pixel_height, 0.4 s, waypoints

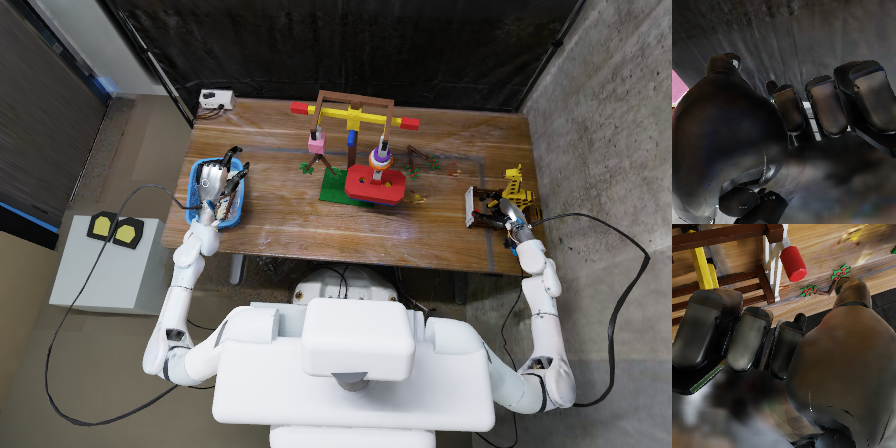R 499 1109 496, -59 70 40, -56 1 -83, 47, tips -32 -133 241, -29 -190 242, -7 -144 142, 13 -145 137, 32 -150 128. L -285 896 566, 52 27 81, -28 -84 46, 37, tips -35 145 233, -35 191 233, -12 152 144, 5 158 133, 24 163 123. Camera 1254, 0 93 36, 100 0 0

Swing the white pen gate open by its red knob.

R476213104499497500503t500500500i500500500 L243158358500500500502t500500500i500500500
